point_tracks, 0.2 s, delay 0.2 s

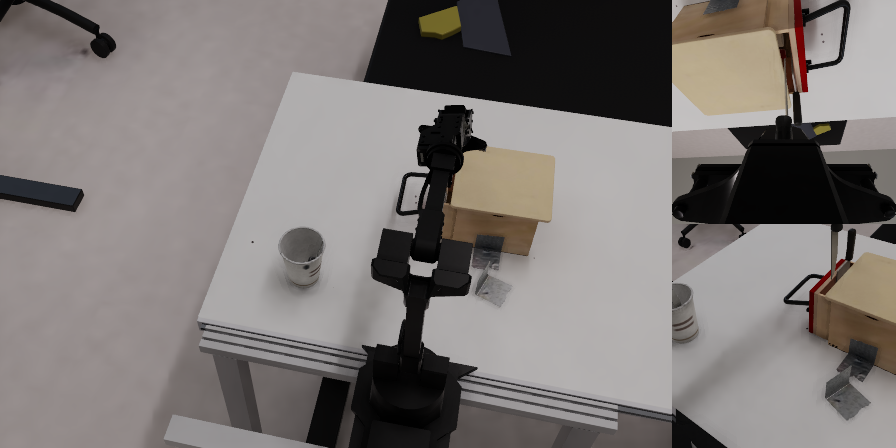R 183 -125 1231, 23 6 97, -93 -28 24, 12. Camera 1118, -1 -62 -79
0: (447.7, 128.9, 1.115)
1: (465.6, 145.3, 1.228)
2: (445.5, 140.1, 1.235)

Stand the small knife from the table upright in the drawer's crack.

0: (444.7, 142.3, 1.137)
1: (458.9, 156.2, 1.251)
2: (446.5, 153.0, 1.256)
